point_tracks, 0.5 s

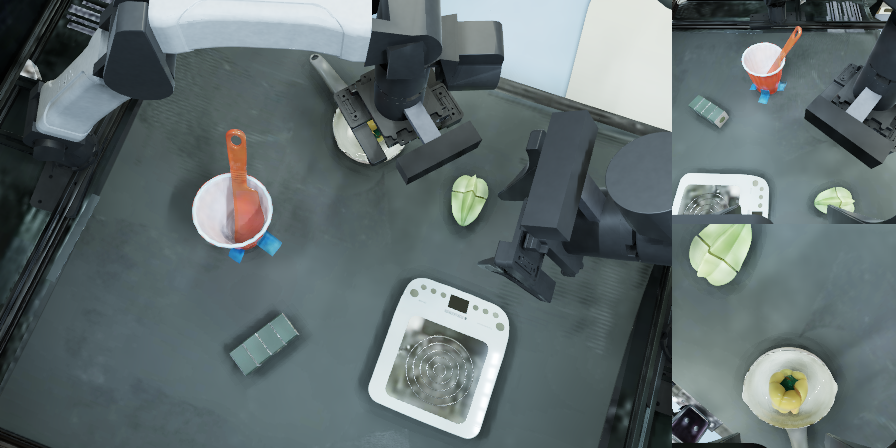R 58 -163 710, 6 22 97, -88 46 -5, 73. L 168 8 540, -69 -8 72, 34 -92 22, 74. Camera 766, 0 -23 -97
0: (380.9, 54.7, 0.594)
1: (409.5, 86.9, 0.713)
2: (348.5, 118.3, 0.708)
10: (627.9, 243.9, 0.454)
11: (512.2, 190.0, 0.551)
12: (487.7, 274.5, 0.530)

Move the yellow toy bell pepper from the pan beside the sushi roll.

0: (380.6, 75.0, 0.650)
1: (399.5, 101.2, 0.773)
2: (345.0, 131.4, 0.761)
10: (627.8, 243.9, 0.454)
11: (512.2, 190.1, 0.551)
12: (487.7, 274.5, 0.530)
